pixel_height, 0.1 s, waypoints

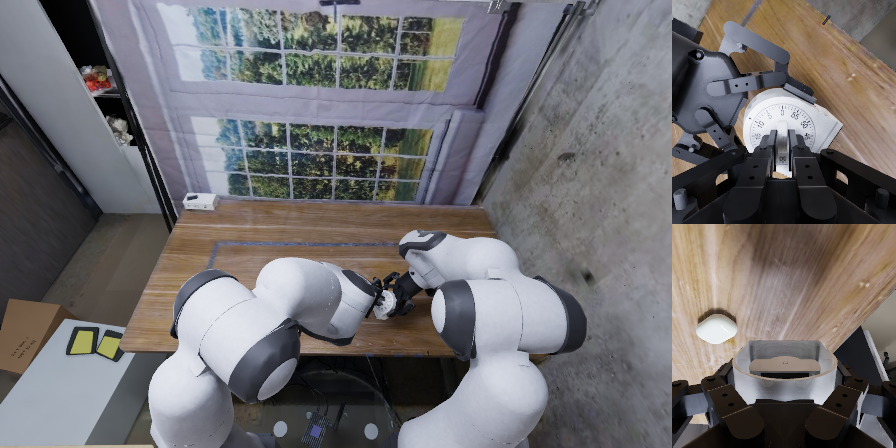R 204 981 516, -59 79 -18, 28 0 -96, 77. L 177 945 510, 63 75 19, -49 57 -66, 9. Camera 1090, 3 74 67, 100 -3 0

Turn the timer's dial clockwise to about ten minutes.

R385303110500500500460 L379300147501502501521
